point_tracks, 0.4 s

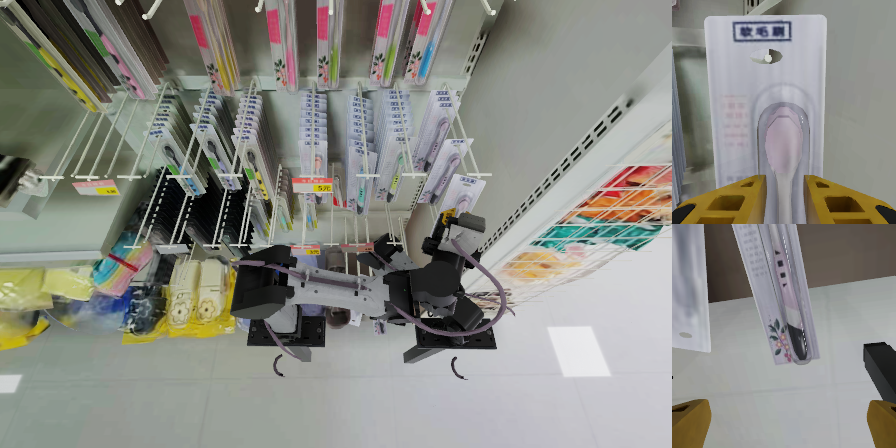R 199 372 1227, -7 46 89, 98 19 -2, 80. L 240 -16 598, 36 -86 36, 93 29 -23, 17. Camera 1382, 0 -49 -87
0: (392.8, 310.9, 1.121)
1: (373.5, 314.7, 1.228)
2: (398.0, 319.5, 1.226)
10: (445.2, 272.3, 0.554)
11: (468.9, 218.5, 0.594)
12: (449.4, 213.1, 0.602)

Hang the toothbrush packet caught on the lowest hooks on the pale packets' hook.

0: (393.6, 311.1, 1.125)
1: (374.8, 316.1, 1.232)
2: (399.6, 320.5, 1.228)
10: (447.8, 266.5, 0.559)
11: (468.4, 212.8, 0.600)
12: (457.0, 209.6, 0.605)
